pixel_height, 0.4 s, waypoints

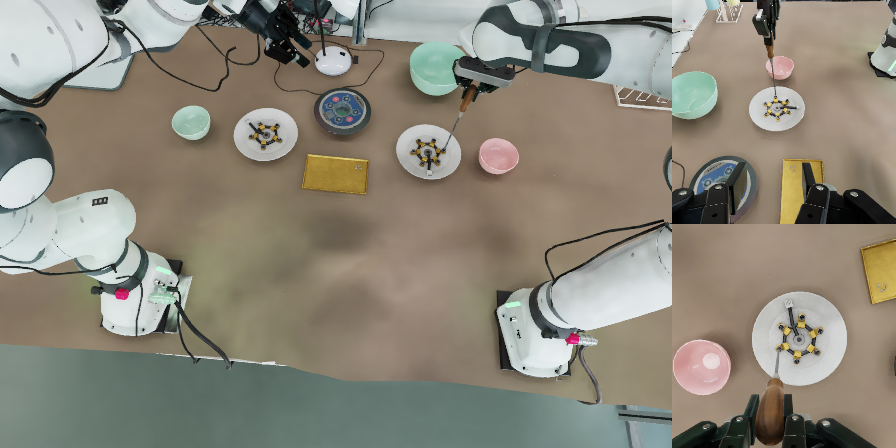R 353 756 694, 1 100 1, -94 0 33, 24. L -61 623 686, 70 71 -5, -7 0 -100, 49. Camera 1044, 1 92 40, 100 -1 0

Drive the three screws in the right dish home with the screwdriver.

R469095285500501501476 L305053421500500500499
